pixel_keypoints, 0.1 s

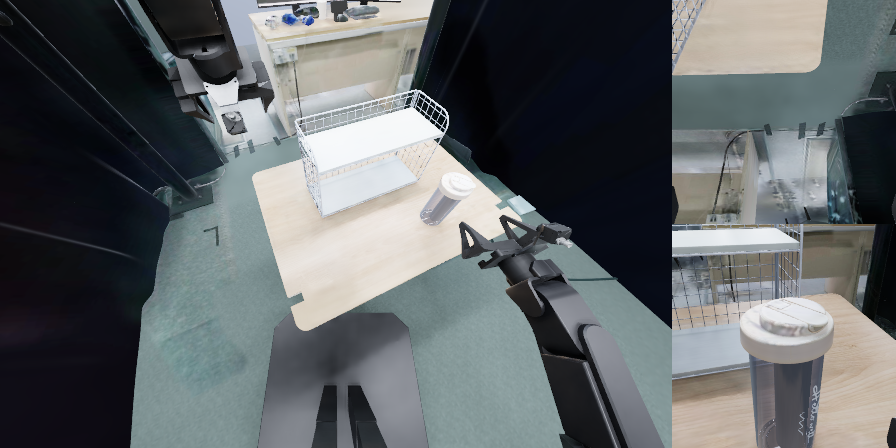R 337 -1 427, -17 -79 59, 98 -15 9, 99. L -194 -222 370, -16 12 98, -93 32 -19, 100. Base. Camera 544, 0 -50 -86

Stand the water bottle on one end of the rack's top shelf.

R688573500 L371238500373342501432323498 B505492509
